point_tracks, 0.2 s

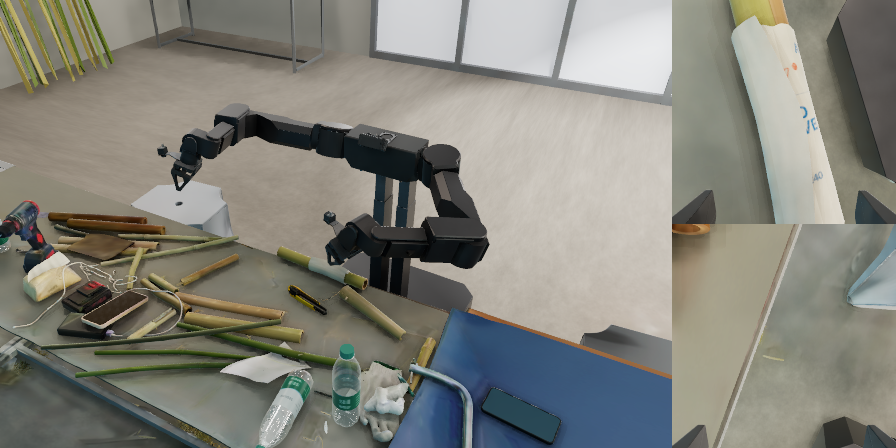R -517 -136 1848, -35 80 48, 13 -47 87, 64. L 6 96 1573, -35 51 79, 72 -40 57, 57. Base. Camera 1059, 0 -83 -56
0: (190.6, 152.9, 1.790)
1: (178.1, 188.8, 1.811)
2: (187.3, 178.7, 1.884)
10: (353.7, 236.8, 1.479)
11: (347.6, 251.8, 1.595)
12: (328.5, 263.3, 1.551)
base: (0.000, 0.000, 0.000)

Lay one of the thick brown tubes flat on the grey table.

0: (190.7, 152.9, 1.790)
1: (178.2, 188.8, 1.811)
2: (187.4, 178.7, 1.885)
base: (0.010, 0.000, 0.000)
